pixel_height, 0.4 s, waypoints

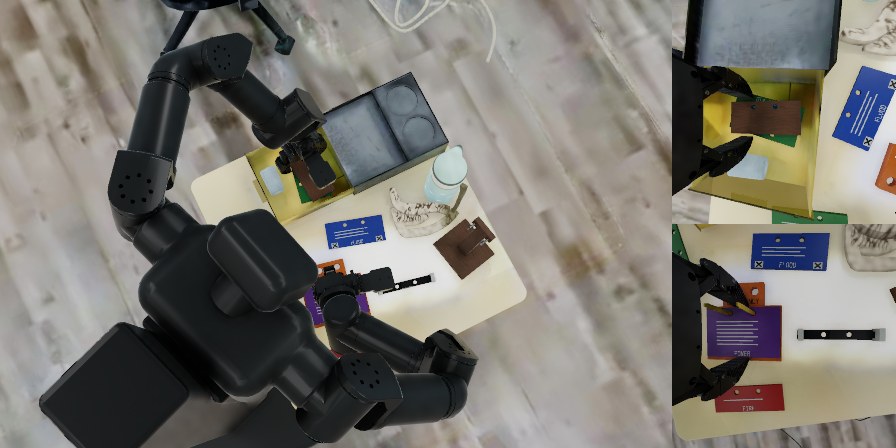R 0 1973 215, 0 100 0, 24 0 -97, 92. L -83 1960 556, 0 100 0, -85 0 -53, 73. Camera 1981, 0 98 20, 100 0 0

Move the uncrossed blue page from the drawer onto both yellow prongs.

R336300008500500500488 L302160020500500500499
